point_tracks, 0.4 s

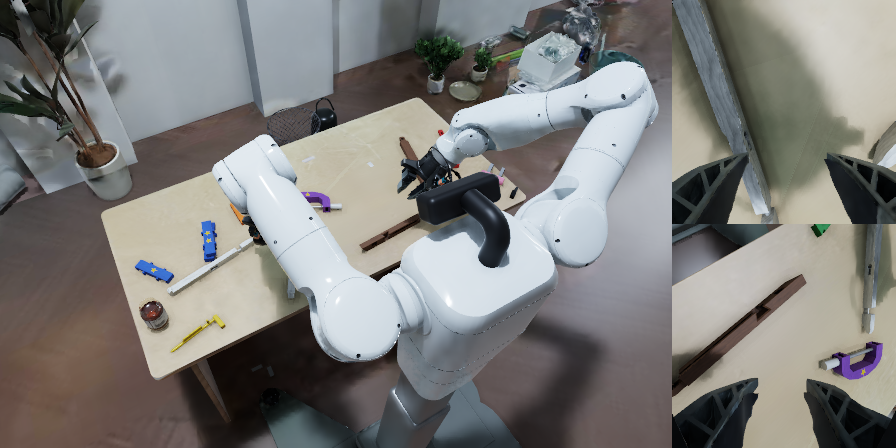R 191 -88 1270, -50 53 69, -87 -35 -36, 33. L -164 55 1280, 5 59 80, -97 -17 18, 54. Camera 1099, 0 -62 -78
0: (434.5, 164.5, 1.187)
1: (413.9, 195.2, 1.279)
2: (398.2, 187.9, 1.260)
10: (269.1, 217.8, 1.184)
11: (263.6, 241.7, 1.287)
12: (288.9, 246.5, 1.274)

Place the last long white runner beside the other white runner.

0: (434.4, 164.5, 1.187)
1: (414.0, 195.3, 1.279)
2: (398.1, 187.8, 1.260)
10: (216.5, 227.4, 1.151)
11: (222.3, 244.3, 1.267)
12: (242.4, 256.7, 1.237)
